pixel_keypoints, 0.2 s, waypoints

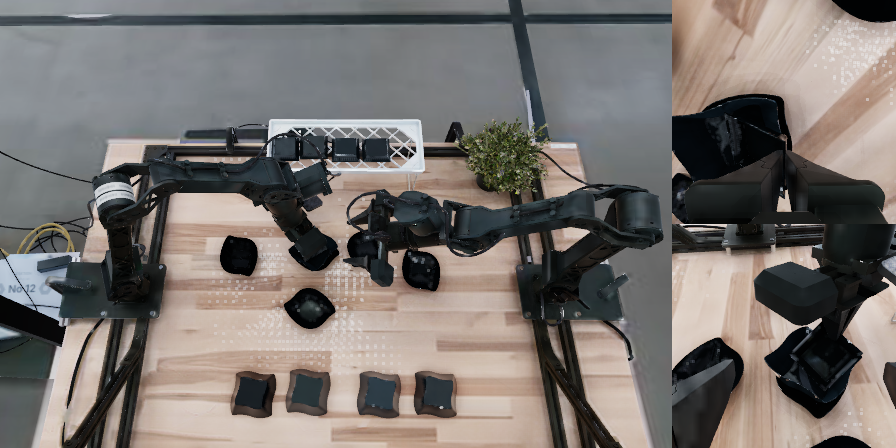R 30 36 969, -86 13 49, 10 -91 41, 79. L -82 23 1075, 19 44 88, -59 -67 46, 2. Camera 1049, 0 -41 -91

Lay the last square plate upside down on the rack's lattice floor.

R570517500513564499517492501 L449478501462512499465518502
